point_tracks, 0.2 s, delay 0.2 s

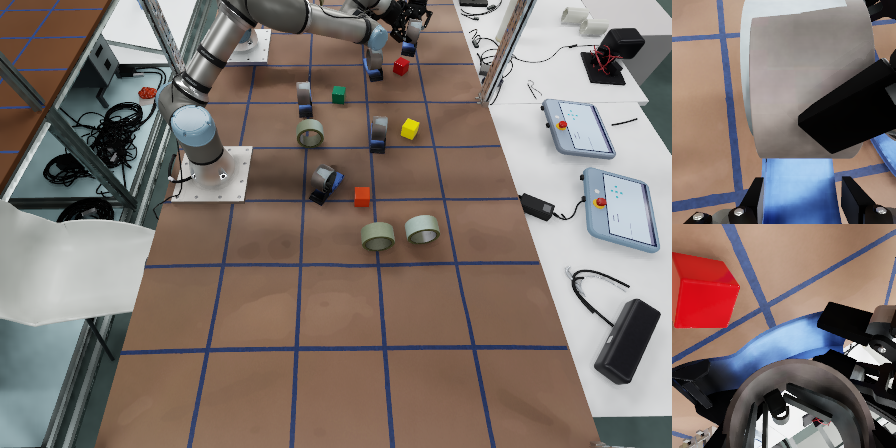R 302 -763 1387, 74 20 64, 21 -98 5, 80. L 309 -786 1459, -16 87 46, -98 -19 3, 54. Camera 989, -1 -50 -86
0: (392.8, 13.9, 1.311)
1: (409.5, 43.5, 1.385)
2: (414.7, 19.6, 1.390)
10: (417.7, 1.8, 1.404)
11: (401.4, 33.8, 1.460)
12: (418.9, 36.9, 1.458)

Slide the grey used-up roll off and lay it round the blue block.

0: (387.7, 12.8, 1.310)
1: (405.8, 37.6, 1.385)
2: (408.9, 23.3, 1.388)
10: (417.7, 1.8, 1.404)
11: (406.1, 34.7, 1.460)
12: (414.0, 36.1, 1.459)
